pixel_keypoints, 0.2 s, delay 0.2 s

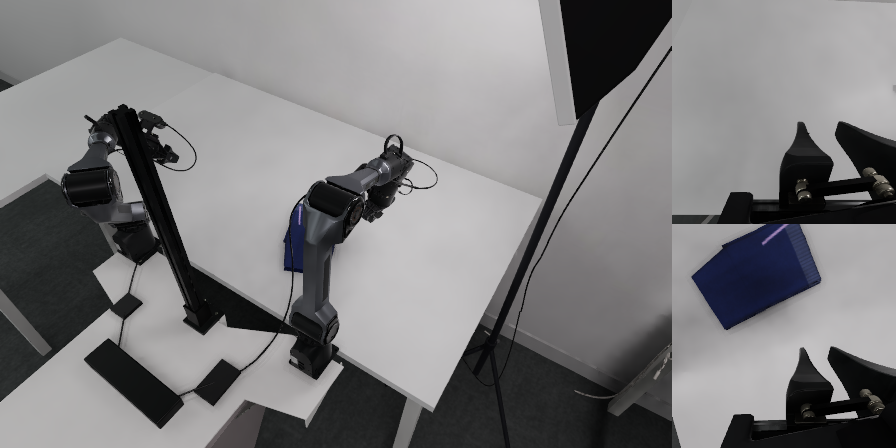R 98 -28 1231, -16 49 85, 60 -64 48, 32. L -479 -196 1340, 34 16 93, 84 40 -38, 41. Camera 1002, 1 -69 -73

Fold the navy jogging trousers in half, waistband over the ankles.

R563460462544506468560486468 L304378500
